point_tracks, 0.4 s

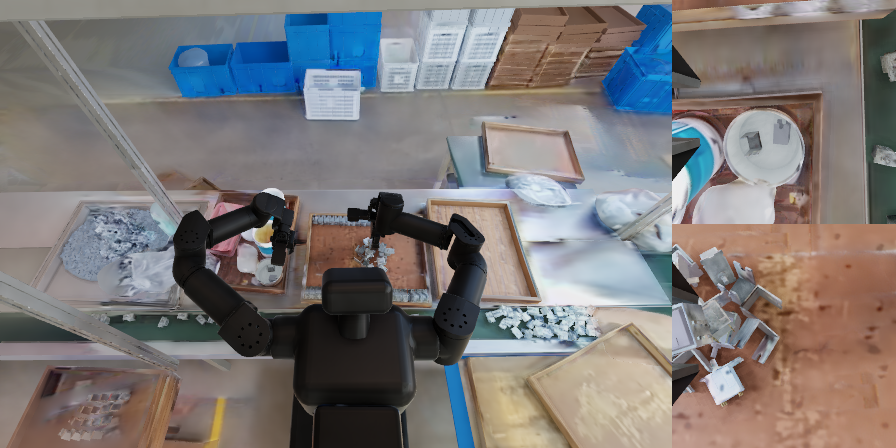R 154 77 1284, -9 69 72, 6 -72 70, 46. L -208 101 1246, -16 50 85, -98 -15 -9, 39. Camera 1274, -2 -56 -83
0: (379.4, 222.4, 1.198)
1: (374.1, 249.2, 1.261)
2: (373.7, 236.9, 1.307)
10: (283.6, 235.6, 1.143)
11: (275.7, 248.7, 1.243)
12: (290.6, 250.9, 1.248)

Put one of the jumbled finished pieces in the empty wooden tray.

0: (380.2, 218.2, 1.174)
1: (374.7, 244.7, 1.241)
2: (374.4, 234.4, 1.279)
10: (283.7, 235.5, 1.143)
11: (275.7, 248.7, 1.243)
12: (290.7, 250.8, 1.248)
